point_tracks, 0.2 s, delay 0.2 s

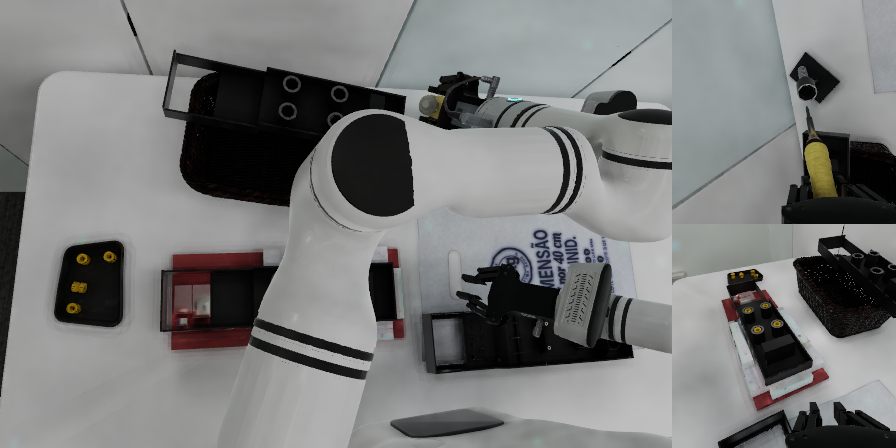R 200 96 783, -75 -11 65, 35 -90 26, 16. L 125 -150 658, -29 -34 90, -25 93 27, 27. Camera 858, 14 -22 -97
0: (547.9, 303.8, 0.704)
1: (464.1, 298.4, 0.778)
2: (470.8, 276.6, 0.787)
10: (485.6, 121.2, 0.550)
11: (428.5, 124.3, 0.664)
12: (439.7, 88.0, 0.651)

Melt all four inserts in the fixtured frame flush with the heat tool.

0: (548.1, 303.8, 0.704)
1: (464.2, 298.7, 0.778)
2: (471.0, 276.3, 0.787)
10: (484.8, 127.8, 0.564)
11: (433.0, 114.6, 0.672)
12: (439.2, 99.8, 0.667)
